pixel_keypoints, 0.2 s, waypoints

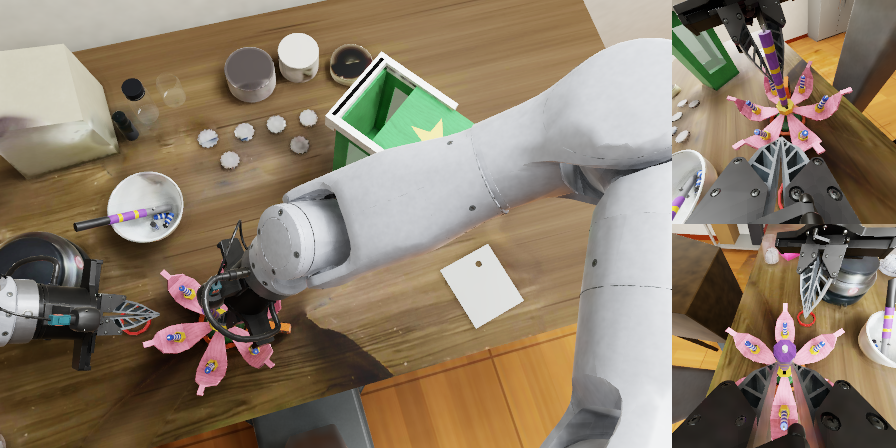R -162 122 741, -56 42 71, -36 -90 25, 12. L -264 128 765, 72 11 69, -6 99 -10, 0. Camera 870, 4 -28 -96

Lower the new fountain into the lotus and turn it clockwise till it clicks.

R423583501386640503381620499 L209630468304640472305618472
